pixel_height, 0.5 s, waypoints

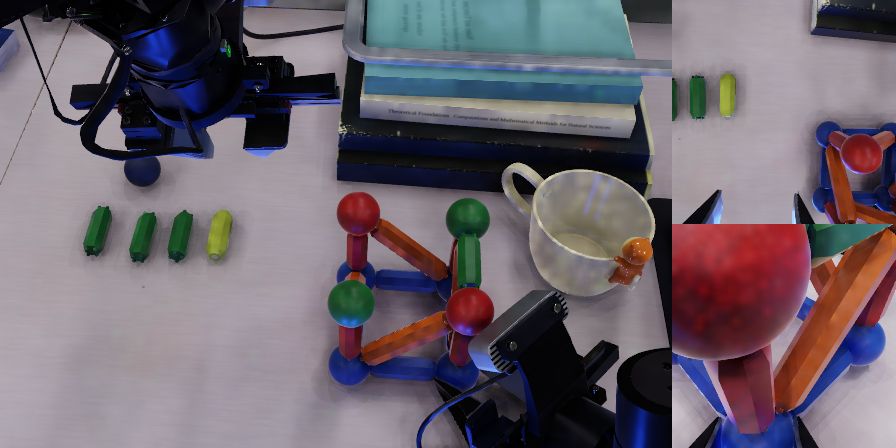R 99 591 335, -62 38 69, 74 0 67, 34. L -72 433 427, 14 93 34, 99 -11 -9, 36. Camera 609, 0 77 64, 100 0 0

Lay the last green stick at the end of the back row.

R463376019500500500466 L440226162499499492501
